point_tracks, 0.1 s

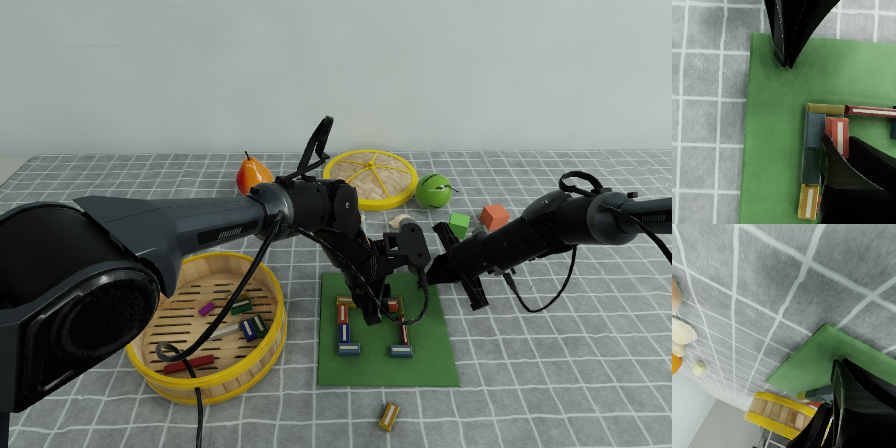R 151 99 611, -61 52 61, 31 85 -42, 0. L 69 121 563, 34 67 66, 6 69 -72, 15. Camera 507, 0 -73 -68
0: (486.9, 249.2, 0.538)
1: (423.4, 277.6, 0.615)
2: (428.3, 288.6, 0.606)
10: (356.7, 254.6, 0.484)
11: (381.9, 311.4, 0.551)
12: (378.7, 292.4, 0.576)

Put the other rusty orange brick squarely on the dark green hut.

10: (356.4, 255.3, 0.484)
11: (381.1, 310.8, 0.553)
12: (378.4, 295.0, 0.574)
